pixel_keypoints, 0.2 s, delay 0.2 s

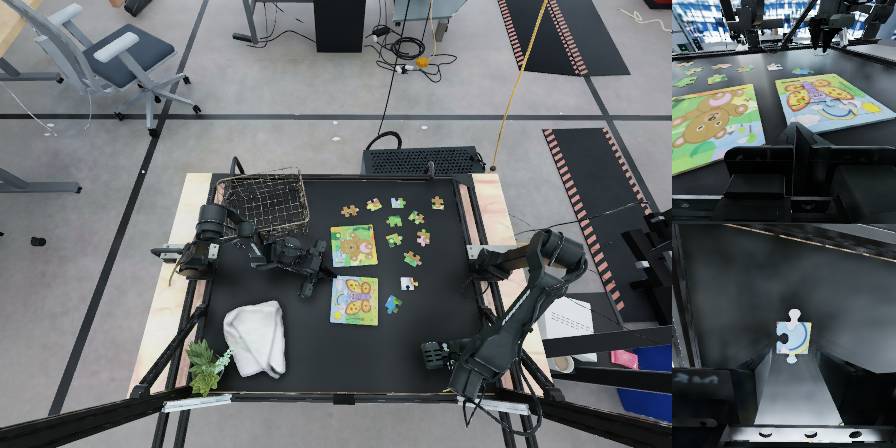R 328 370 804, 1 42 91, -99 11 -5, 51. L -9 172 907, 90 37 22, -27 88 -39, 0. Camera 910, 0 -42 -91

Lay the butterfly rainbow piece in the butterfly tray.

R627689516620688513601690514 L464559501496583503498574503
